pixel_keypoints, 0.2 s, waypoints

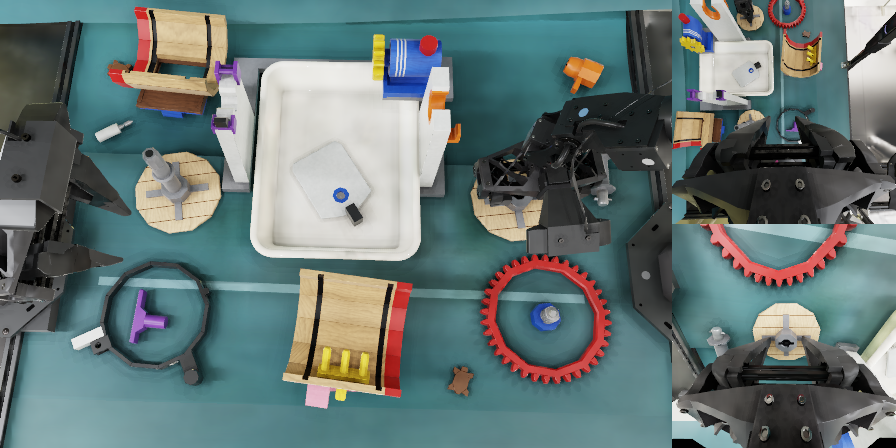R 250 -40 806, 3 30 95, -100 10 0, 54. L -208 9 559, 59 26 76, -4 95 -30, 42. Camera 785, -1 -30 -95

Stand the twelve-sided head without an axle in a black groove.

R707405508708453507652462506 L151457500275566499286466501
